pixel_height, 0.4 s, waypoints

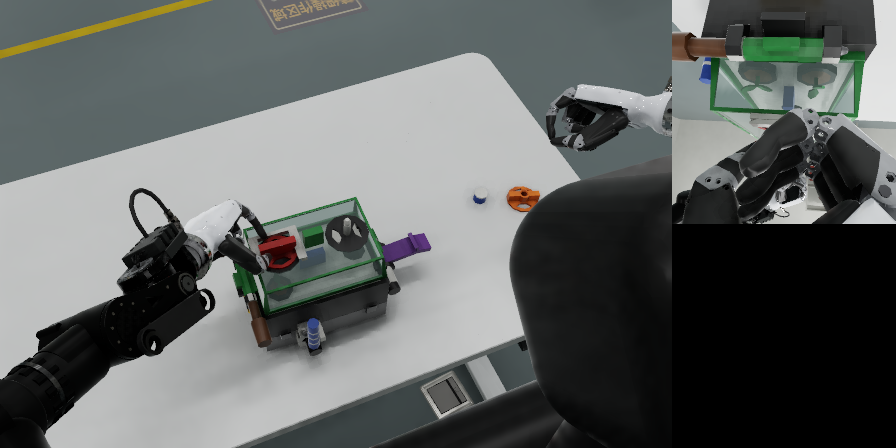R 302 725 634, -93 27 -23, -24 1 97, 0, tips -66 122 182, -75 151 201, -73 119 151, -92 124 140, -112 129 130. L -97 788 495, 80 58 17, -26 7 96, 30, tips 49 113 185, 52 179 195, 53 126 143, 74 131 135, 94 134 126. Camera 968, 0 83 56, 100 0 0

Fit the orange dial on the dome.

R549140243500500500500t500499500i500500500 L262232219500500500506t500501500i500500500
